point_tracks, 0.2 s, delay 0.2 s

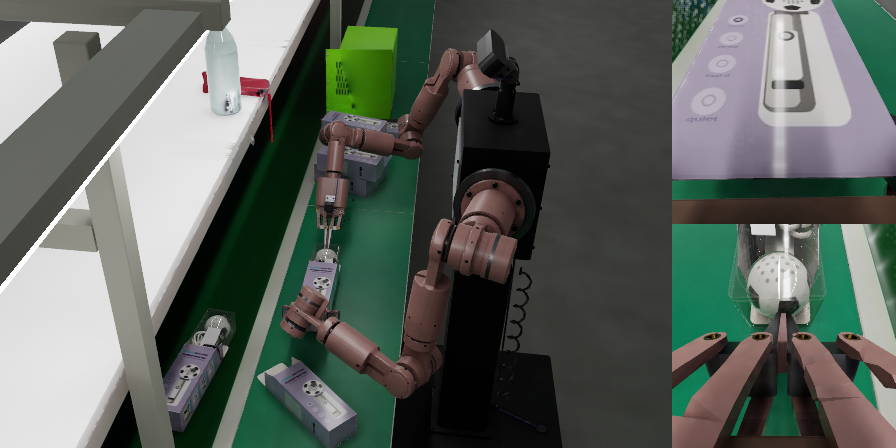R -25 61 2093, -9 99 -11, -99 -8 12, 0. L -54 223 1913, 11 1 99, 99 9 -11, 78. Camera 1291, 0 -83 -56
0: (331.1, 203.3, 2.106)
1: (330.7, 246.2, 2.092)
2: (323.6, 245.6, 2.094)
10: (307.6, 317.0, 1.794)
11: (333.7, 313.5, 1.908)
12: (295.7, 309.7, 1.919)

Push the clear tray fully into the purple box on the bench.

0: (330.8, 205.7, 2.092)
1: (330.1, 248.9, 2.077)
2: (323.0, 248.2, 2.080)
10: (308.4, 315.4, 1.796)
11: (333.7, 311.8, 1.910)
12: (297.6, 308.2, 1.921)
